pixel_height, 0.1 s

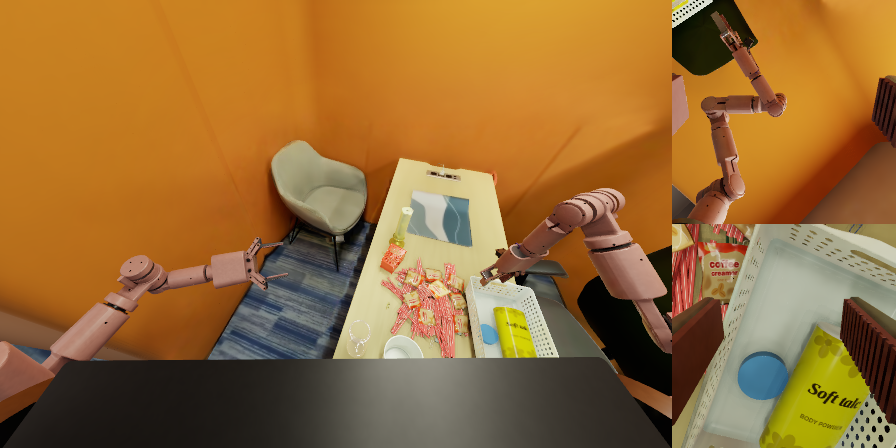R 504 631 342, 8 99 8, 99 -9 14, 56. L -143 510 347, 97 0 23, -19 -57 80, 81. Base. Camera 795, 0 73 69, 100 0 0

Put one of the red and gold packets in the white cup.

R480278169508479507512 L286259285500500500501 B500500500
